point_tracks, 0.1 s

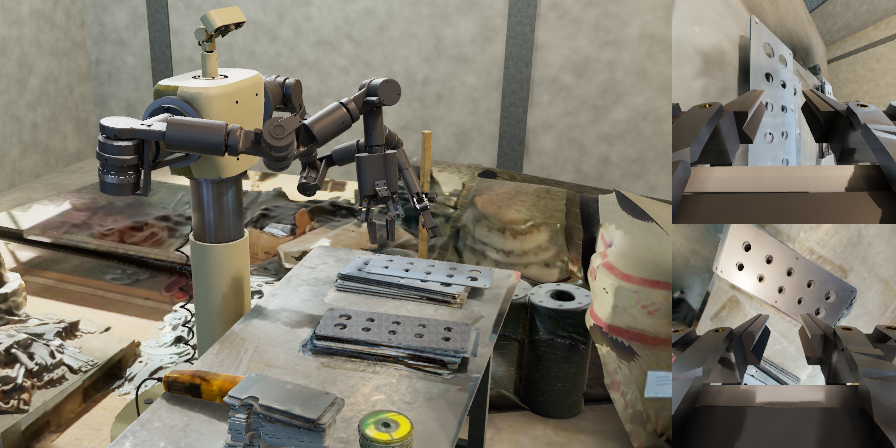R 109 31 1800, 8 98 20, -97 13 -22, 31. L 278 15 2206, 28 78 -56, -22 -52 -83, 38. Camera 900, 0 -94 -34
0: (378.2, 187.0, 1.775)
1: (392.1, 235.5, 1.805)
2: (371.6, 238.4, 1.794)
10: (417.5, 197.8, 2.273)
11: (430.4, 224.0, 2.182)
12: (432.7, 234.3, 2.230)

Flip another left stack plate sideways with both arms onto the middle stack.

0: (377.7, 188.4, 1.775)
1: (391.6, 236.9, 1.805)
2: (370.6, 239.7, 1.793)
10: (416.9, 200.8, 2.276)
11: (429.7, 227.0, 2.184)
12: (432.0, 237.5, 2.233)
